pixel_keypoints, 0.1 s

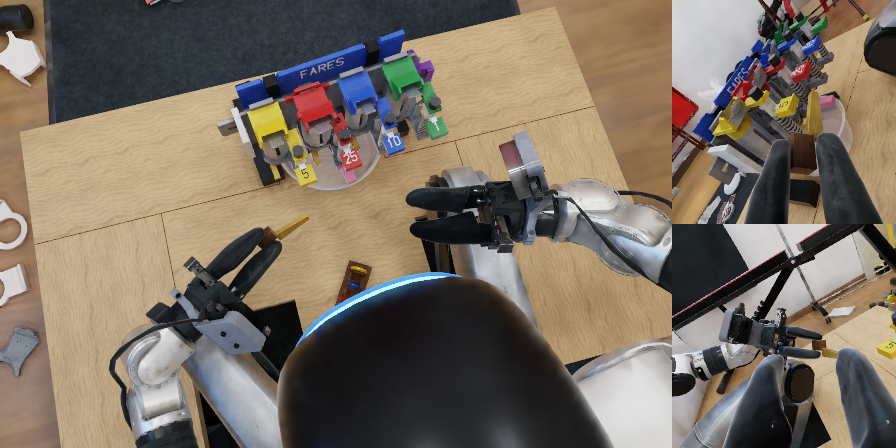R 85 -8 519, -100 1 -2, -2 -76 65, 29. L -85 23 592, 65 -71 27, 53 67 52, 16. Camera 942, 0 -22 -97

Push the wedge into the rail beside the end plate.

R701486500587512503581464497 L375636486459527452448510464
